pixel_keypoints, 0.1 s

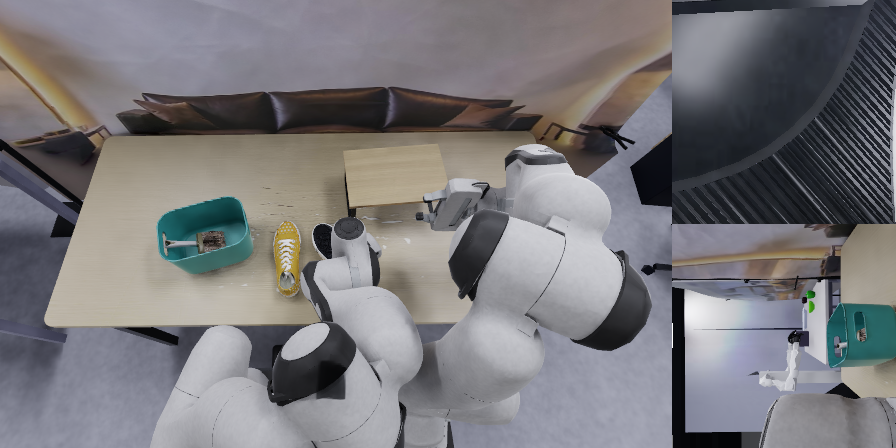R 212 -39 863, -100 4 -1, 1 44 90, 78. L 38 150 1064, 3 50 87, 85 -47 24, 67. Camera 1065, -1 -44 -90

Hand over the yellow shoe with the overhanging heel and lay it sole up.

R637473500592459496582491504 L512551507519570502506581512
